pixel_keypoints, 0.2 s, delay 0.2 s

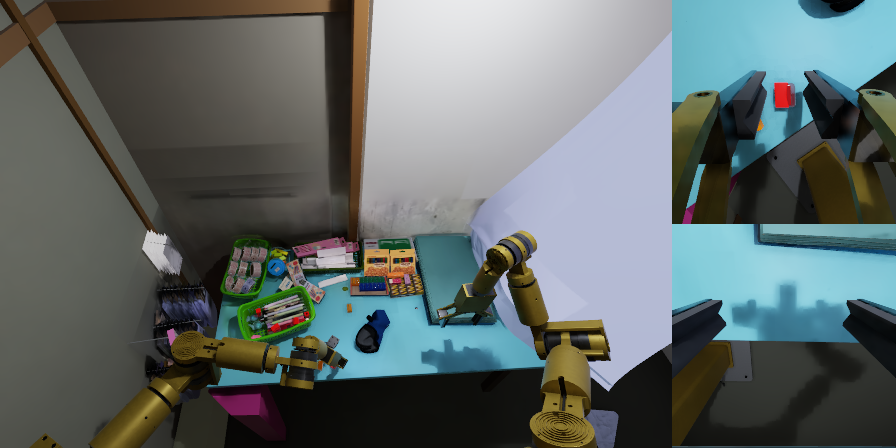R 385 318 1127, 0 63 77, 100 -5 4, 91. L -4 434 1157, 18 42 89, 85 40 -35, 32. Camera 1217, -1 -65 -76

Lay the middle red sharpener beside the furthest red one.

L490680503504689506490678504
